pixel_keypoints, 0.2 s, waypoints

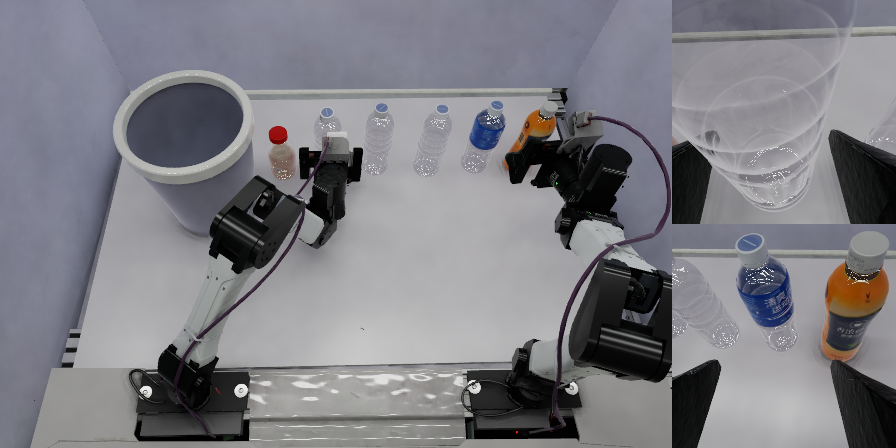R 387 -141 959, -22 -73 65, 97 -11 21, 86. L -15 -166 1131, -3 -85 53, 100 0 4, 86. Camera 964, 0 -49 -87

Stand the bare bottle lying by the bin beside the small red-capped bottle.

R724456500668398499716392501 L495455497518392495470392496
